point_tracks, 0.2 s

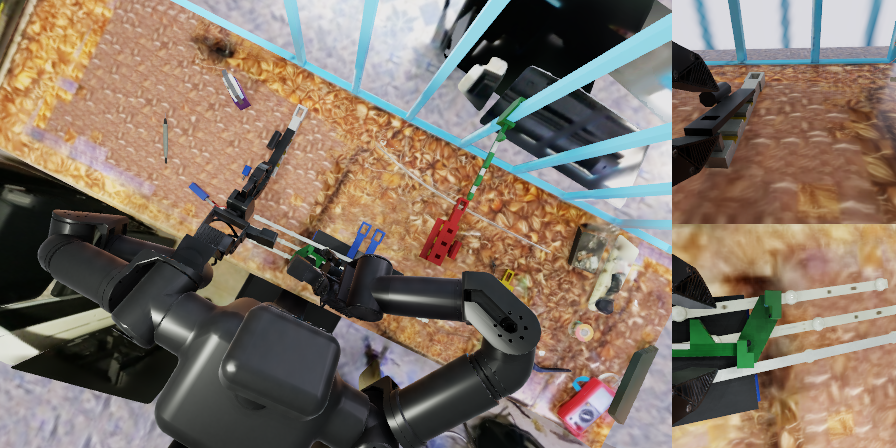R -52 112 963, -25 -23 94, 58 -82 -5, 54. L -198 -151 926, 38 -77 51, -24 46 86, 40. Camera 996, 0 2 -100
0: (327.5, 277.8, 0.850)
1: (311.2, 272.3, 0.965)
2: (325.7, 251.8, 0.961)
10: (244.1, 201.9, 0.864)
11: (265.6, 176.9, 0.952)
12: (266.8, 164.3, 0.900)

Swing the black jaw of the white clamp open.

0: (327.5, 277.7, 0.850)
1: (311.3, 272.2, 0.965)
2: (325.7, 251.8, 0.961)
10: (244.5, 189.7, 0.814)
11: (266.4, 167.5, 0.907)
12: (268.4, 155.2, 0.870)
